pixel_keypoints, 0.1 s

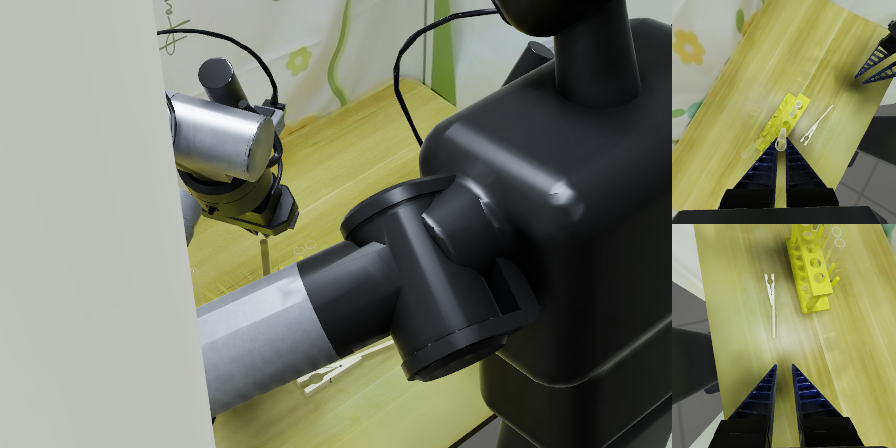R 151 41 1464, -47 73 49, -45 -68 58, 23. L -90 7 1348, 16 30 94, 94 25 -24, 12. Camera 1198, 0 -70 -72

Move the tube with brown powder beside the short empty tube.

R662445500623565499604527501 L408460504438511505424505502
